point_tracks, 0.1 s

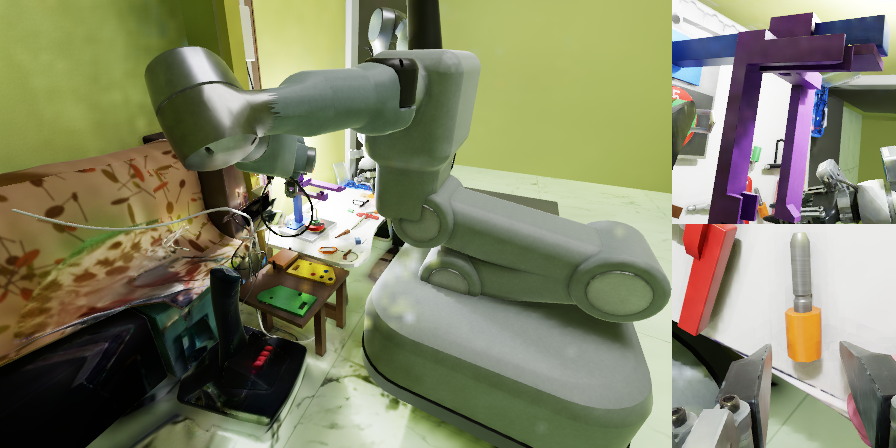R 172 -67 1294, 15 96 21, 6 -22 97, 34. L -128 -149 1002, -8 0 100, 14 -99 1, 101. Camera 567, -1 -89 -46
0: (374.7, 177.9, 1.269)
1: (379.0, 208.7, 1.268)
2: (378.0, 206.3, 1.321)
10: (293.0, 169.8, 0.883)
11: (297.7, 157.2, 1.003)
12: (292.3, 195.4, 1.001)

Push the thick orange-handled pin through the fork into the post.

0: (374.9, 180.4, 1.271)
1: (379.0, 211.0, 1.272)
2: (378.2, 208.8, 1.321)
10: (293.0, 169.9, 0.883)
11: (297.7, 157.2, 1.003)
12: (292.3, 195.6, 1.001)
